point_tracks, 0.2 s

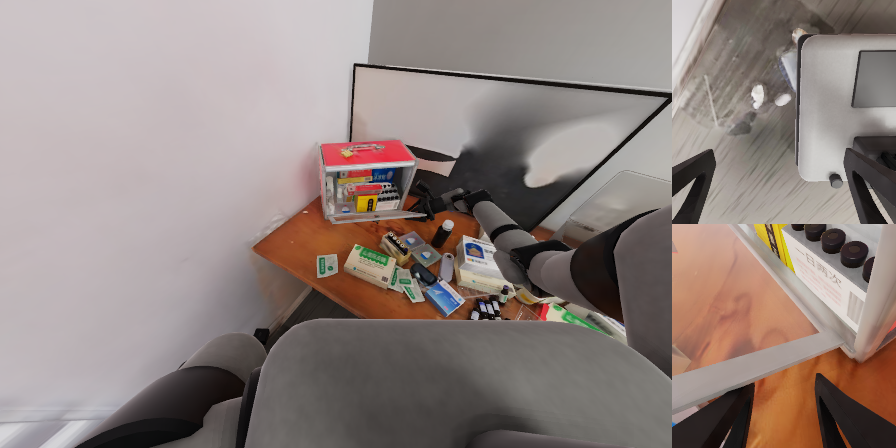R 287 -36 752, -77 29 57, 41 -46 79, 41. L -233 471 594, -1 63 78, 100 1 0, 89. Base. Camera 569, 1 -70 -72
0: (440.3, 204.3, 0.683)
1: (406.9, 218.2, 0.727)
2: (408.7, 211.8, 0.776)
10: (248.8, 372.4, 0.501)
11: (279.4, 373.2, 0.594)
12: (245.0, 372.8, 0.594)
base: (0.000, 0.000, 0.000)

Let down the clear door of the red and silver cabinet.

0: (440.7, 203.6, 0.680)
1: (406.9, 217.2, 0.725)
2: (408.7, 210.7, 0.773)
10: (248.8, 372.4, 0.501)
11: (279.4, 373.3, 0.594)
12: (245.0, 372.8, 0.594)
